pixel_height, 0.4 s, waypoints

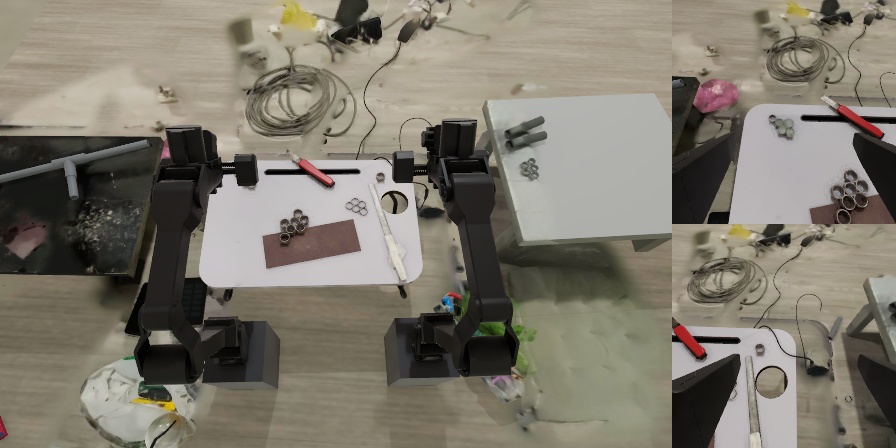R 203 670 503, -1 65 76, 100 -2 3, 86. L -257 672 493, -2 65 76, 100 -1 3, 86. Camera 943, -1 89 46, 100 1 0

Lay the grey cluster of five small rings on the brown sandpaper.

R422160253490490493500
